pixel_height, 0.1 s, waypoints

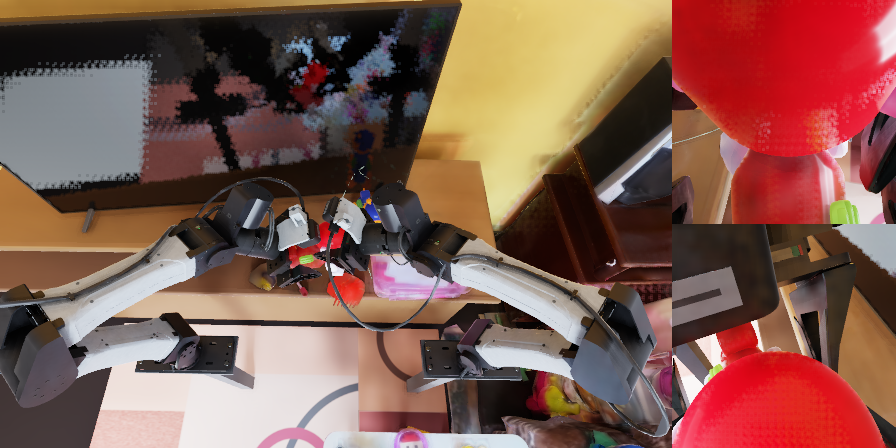R -14 661 315, -84 50 20, 24 2 97, 65. L -43 700 308, 77 63 12, 16 -1 -99, 95. Camera 1015, 1 88 47, 100 -1 0

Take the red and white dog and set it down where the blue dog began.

R325240358501500502493 L311252315500501500503
